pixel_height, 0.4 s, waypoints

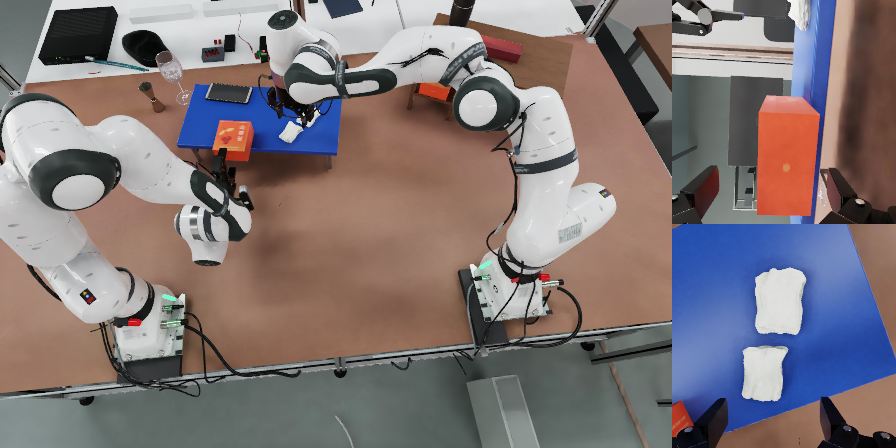R -152 920 796, -5 100 3, 90 6 -43, 78. L -353 968 693, 2 6 100, 4 100 -7, 88. Camera 1136, -2 90 43, 100 2 0

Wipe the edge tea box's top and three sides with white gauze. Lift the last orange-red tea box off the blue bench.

R292131153500498498501 L233146157508506505501
